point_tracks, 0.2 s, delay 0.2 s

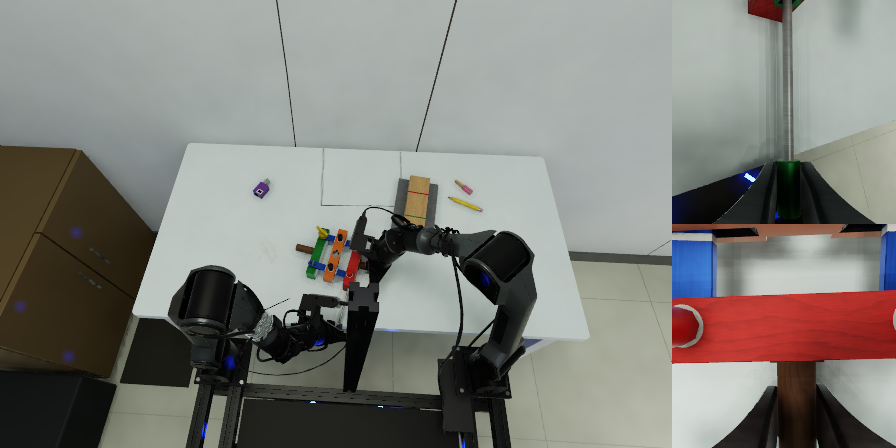R 94 118 1065, -24 40 88, 29 -84 46, 20. L -1 262 989, 55 9 83, 83 0 -55, 13. Camera 1016, -1 -49 -87
0: (385.9, 252.5, 0.959)
1: (368.5, 273.8, 1.056)
2: (372.2, 260.8, 1.074)
10: (306.9, 334.1, 0.890)
11: (341.2, 328.3, 0.980)
12: (330.4, 326.4, 0.998)

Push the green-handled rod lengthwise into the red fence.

0: (386.1, 252.9, 0.960)
1: (369.8, 271.6, 1.060)
2: (371.6, 265.1, 1.070)
10: (307.9, 337.5, 0.882)
11: (341.5, 329.5, 0.975)
12: (331.4, 327.9, 0.991)
